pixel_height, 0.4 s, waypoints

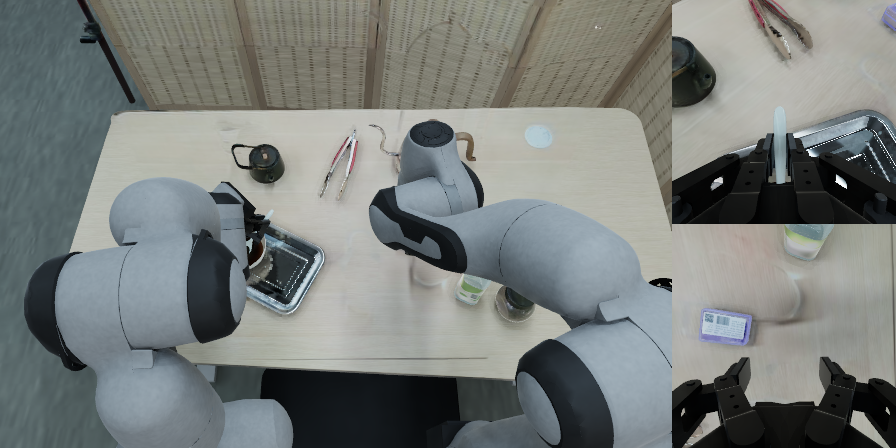R 160 969 454, 3 100 -8, -15 -8 -99, 62. L -181 1050 531, 46 78 43, 69 -1 -72, 11. Camera 1140, 0 89 45, 100 0 0

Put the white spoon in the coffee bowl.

R489260177510506503499 L261221090501501501489
